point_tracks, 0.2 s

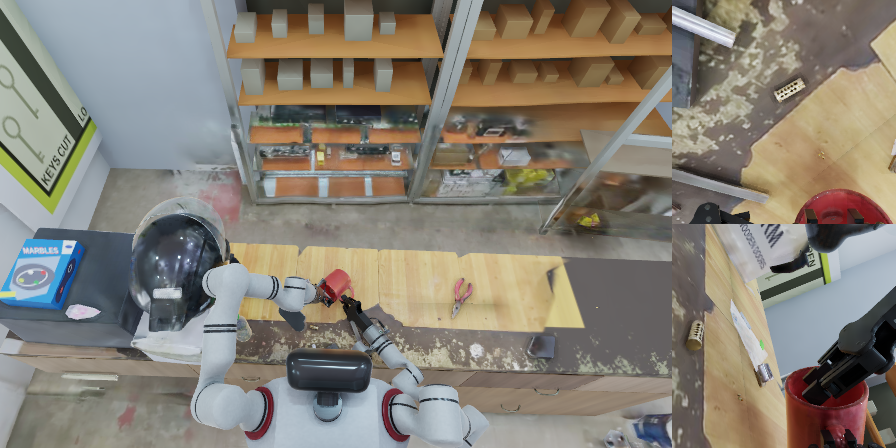R 26 256 1342, -59 -61 52, 22 -75 -63, 10. L -31 246 1345, 24 22 94, -70 -63 33, 29. Camera 1342, 1 -55 -83
0: (366.2, 325.6, 1.279)
1: (342.8, 302.0, 1.351)
2: (344.8, 296.5, 1.333)
10: (316.5, 294.6, 1.232)
11: (321.8, 291.4, 1.353)
12: (331.7, 301.3, 1.337)

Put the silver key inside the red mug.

0: (366.2, 325.6, 1.279)
1: (343.1, 301.1, 1.348)
2: (344.5, 297.4, 1.336)
10: (314.2, 295.9, 1.225)
11: (319.7, 292.5, 1.346)
12: (329.4, 302.3, 1.331)
